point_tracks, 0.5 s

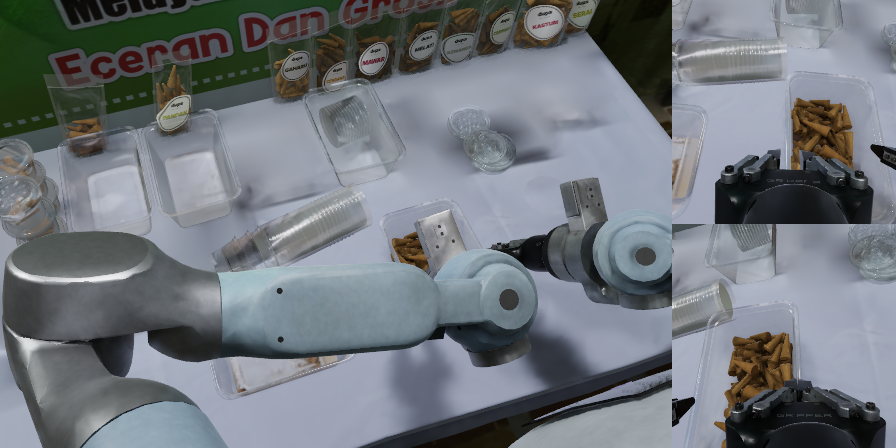R 221 47 919, -38 6 92, 91 -14 38, 2. L 113 82 858, -9 4 100, 94 -32 10, 22. Camera 872, 1 -53 -85
0: (532.3, 253.5, 0.808)
1: (473.5, 255.9, 0.915)
2: (485.2, 253.7, 0.923)
10: (435.6, 286.6, 0.739)
11: (427.8, 276.4, 0.860)
12: (400.6, 286.1, 0.856)

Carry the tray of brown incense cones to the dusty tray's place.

0: (535.1, 234.1, 0.825)
1: (472.0, 248.1, 0.924)
2: (480.6, 243.4, 0.934)
10: (404.3, 287.7, 0.703)
11: (394.8, 293.2, 0.824)
12: (361.3, 303.0, 0.812)
